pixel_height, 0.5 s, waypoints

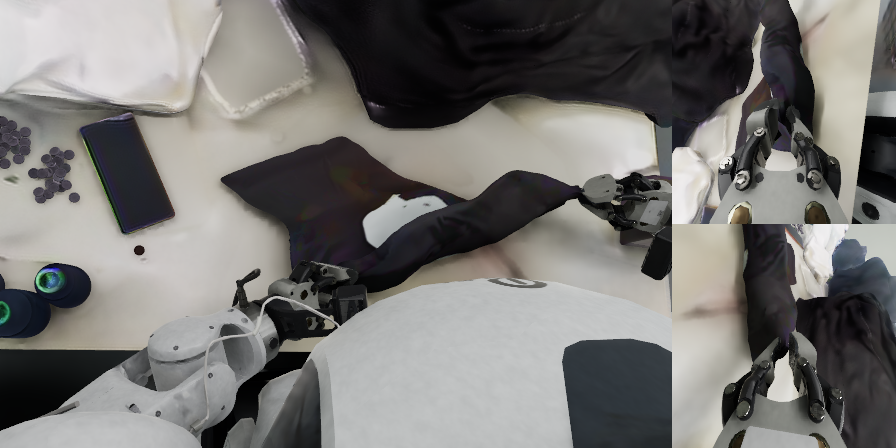R 590 727 195, -91 37 17, -16 -70 70, 11. L 212 748 66, 80 40 45, 26 44 -86, 7. Camera 858, 26 95 18, 96 -26 0

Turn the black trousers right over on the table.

R575242094498505499489 L334295083493517506493
